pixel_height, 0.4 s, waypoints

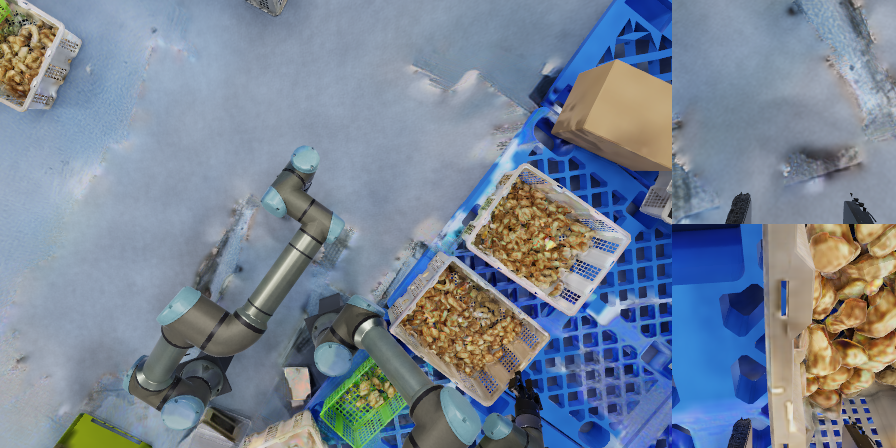R 679 1403 -734, 28 87 41, -77 -6 64, 48. L -125 1403 -100, -20 90 -39, -72 13 68, 49. Camera 1749, 1 99 -13, 100 -1 0

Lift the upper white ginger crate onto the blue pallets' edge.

R529384387500500501501 L292198346500500500499
